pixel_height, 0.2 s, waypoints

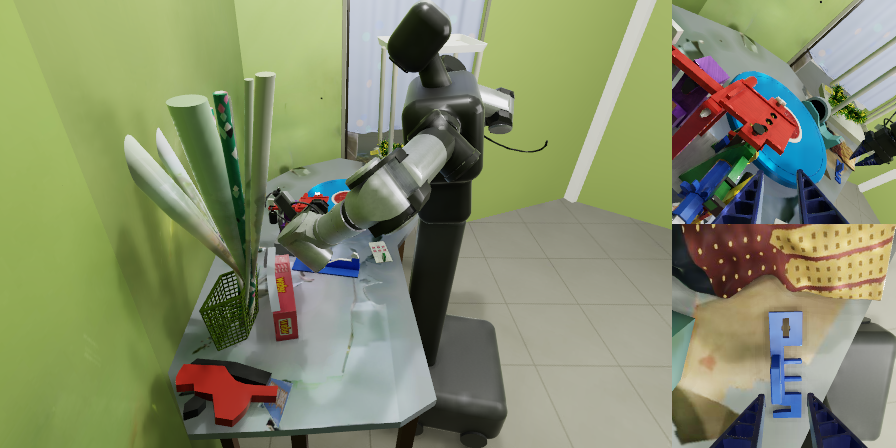R 355 815 1478, 1 100 7, 99 0 -17, 29. L -69 632 1003, -2 21 98, 69 -70 16, 23. Camera 886, 0 57 82, 100 0 0

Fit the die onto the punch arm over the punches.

R419185073492501502501 L312208254500500500501
